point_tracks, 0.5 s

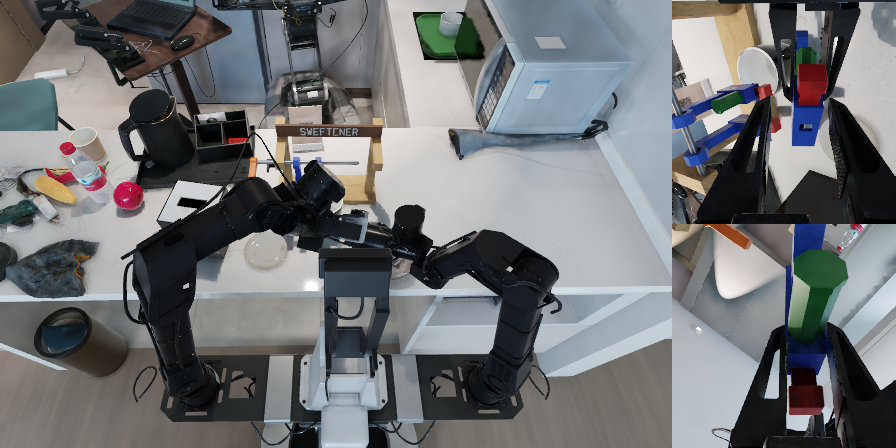R -14 9 822, -95 -21 25, -21 98 1, 21. L -15 0 758, 34 6 94, -21 98 1, 31. Camera 904, 1 -55 -84
0: (383.7, 240.5, 0.793)
1: (331.6, 219.0, 0.822)
2: (327.5, 237.3, 0.823)
10: (303.3, 219.6, 0.646)
11: (325.8, 236.5, 0.758)
12: (331.3, 211.4, 0.758)

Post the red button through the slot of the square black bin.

0: (383.7, 240.4, 0.792)
1: (330.5, 223.6, 0.822)
2: (328.5, 232.6, 0.822)
10: (308.4, 225.0, 0.668)
11: (329.3, 241.4, 0.781)
12: (334.9, 216.8, 0.780)
